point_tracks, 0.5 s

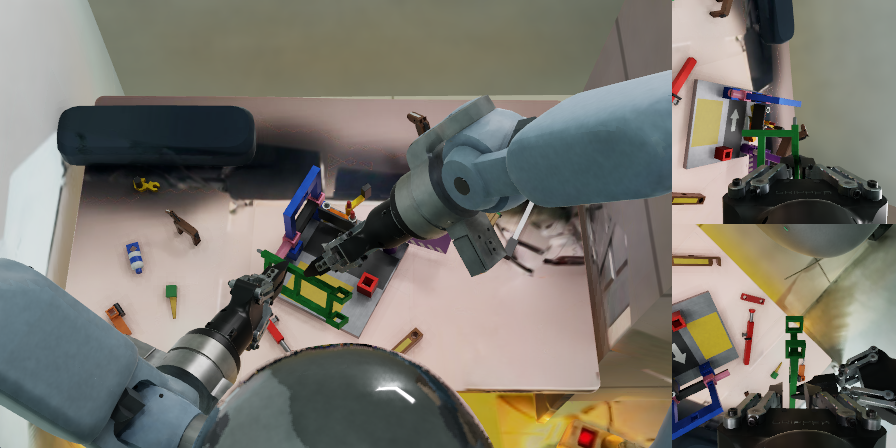R -23 52 1019, -59 38 71, -60 38 -70, 23. L -65 54 1044, 37 -47 80, 11 -83 -54, 8. Camera 1215, 0 -43 -90
0: (380.3, 230.5, 0.933)
1: (327.8, 260.3, 1.034)
2: (305.4, 275.4, 1.003)
10: (237.2, 323.8, 0.948)
11: (283.8, 259.1, 1.036)
12: (282.0, 277.4, 1.051)

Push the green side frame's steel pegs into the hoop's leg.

0: (372.4, 235.9, 0.944)
1: (321.8, 265.0, 1.045)
2: (298.9, 280.5, 1.014)
10: (237.3, 323.8, 0.948)
11: (283.6, 261.7, 1.038)
12: (282.3, 274.8, 1.049)
